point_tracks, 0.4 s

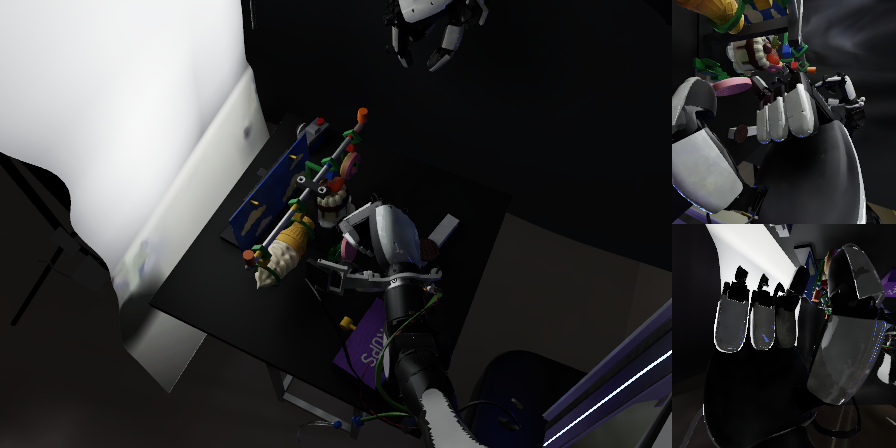R 145 -279 928, -12 91 39, 98 16 -9, 25, tips 36 96 70, 38 46 75, 22 74 7, 37 72 -7, 50 71 -23. L 20 36 844, -38 10 92, 17 -97 17, 42, tips 24 -104 79, 24 -36 81, 19 -76 9, 34 -74 0, 49 -77 -18. Camera 832, 0 -54 -84
0: (433.1, -12.7, 0.881)
1: (407.3, 60.9, 0.930)
2: (433.0, 64.4, 0.926)
3: (0.036, 0.096, 0.070)
4: (0.038, 0.046, 0.075)
5: (0.022, 0.074, 0.007)
6: (0.037, 0.072, -0.007)
7: (0.050, 0.071, -0.023)
10: (383.9, 241.8, 0.733)
11: (351.8, 227.8, 0.849)
12: (345.3, 266.3, 0.838)
13: (0.024, -0.104, 0.079)
14: (0.024, -0.036, 0.081)
15: (0.019, -0.076, 0.009)
16: (0.034, -0.074, 0.000)
17: (0.049, -0.077, -0.018)

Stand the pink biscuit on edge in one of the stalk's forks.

0: (433.2, -12.8, 0.881)
1: (405.8, 60.6, 0.930)
2: (434.7, 64.6, 0.926)
4: (0.038, 0.047, 0.075)
10: (380.2, 247.1, 0.736)
11: (340.1, 237.2, 0.843)
12: (336.1, 249.2, 0.840)
